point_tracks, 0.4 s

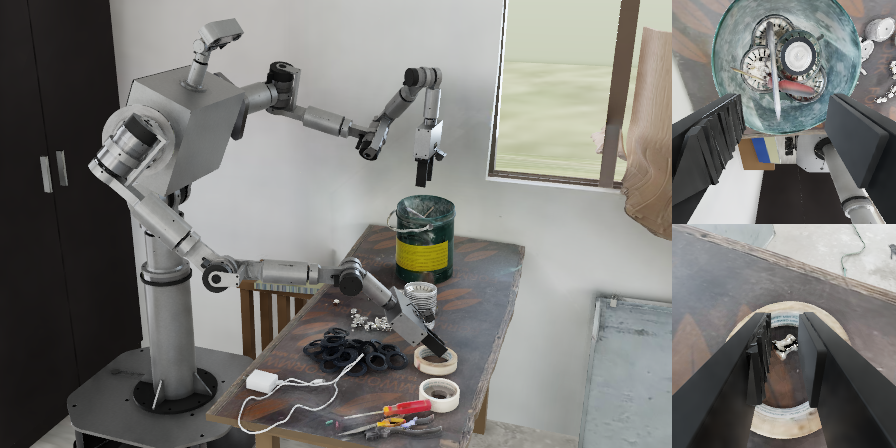R 242 291 1774, 71 64 28, 7 33 -94, 19. L 254 -130 2167, -6 93 36, -34 32 -88, 59. Camera 928, 0 -94 -34
0: (403.6, 315.9, 1.740)
1: (436.8, 342.9, 1.792)
2: (440.0, 350.9, 1.756)
10: (428.2, 138.6, 2.124)
11: (420.6, 182.7, 2.132)
12: (427.1, 175.4, 2.202)

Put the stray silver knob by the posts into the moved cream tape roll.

0: (404.3, 321.8, 1.746)
1: (436.6, 347.1, 1.805)
2: (441.1, 358.4, 1.755)
10: (428.3, 138.7, 2.124)
11: (420.6, 182.8, 2.132)
12: (427.2, 175.4, 2.203)
